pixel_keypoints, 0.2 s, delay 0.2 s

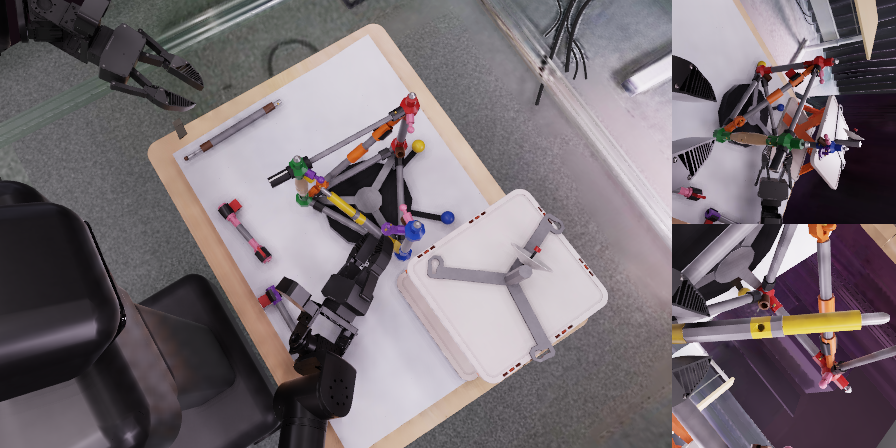R 81 30 1036, 51 -84 21, 54 12 -83, 32. L -237 -214 915, 84 41 36, -35 91 -23, 30. Camera 1102, 0 -25 -97

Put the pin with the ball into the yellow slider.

R504624496527537498546545494 L287250500350328499364285500
